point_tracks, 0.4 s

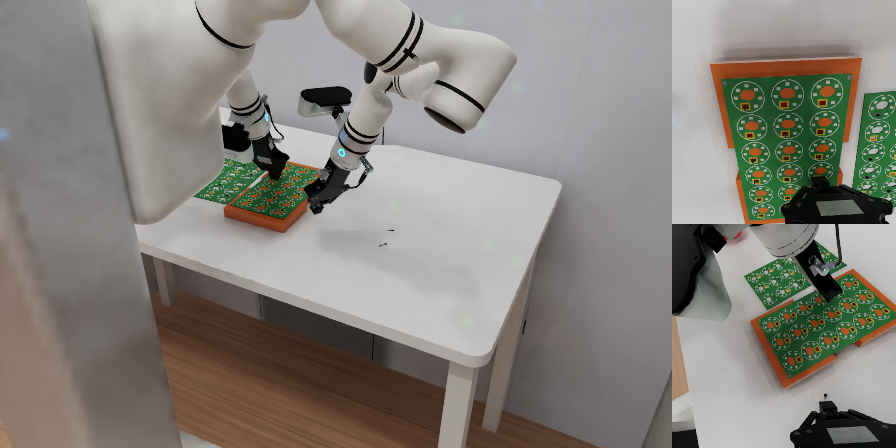R -36 -30 1137, -36 60 72, 77 -24 59, 2. L -127 -103 1284, 18 56 81, -90 -24 37, 4. Camera 642, 0 -84 -54
0: (340.3, 164.8, 1.051)
1: (311.8, 209.3, 1.130)
2: (321.1, 206.7, 1.143)
10: (258.7, 135.6, 1.186)
11: (270.3, 173.2, 1.288)
12: (280.1, 175.6, 1.279)

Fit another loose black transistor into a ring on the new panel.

0: (359.5, 158.9, 1.069)
1: (321.1, 196.7, 1.146)
2: (327.6, 193.0, 1.160)
10: (257.0, 127.5, 1.176)
11: (270.7, 166.6, 1.276)
12: (282.7, 168.7, 1.265)
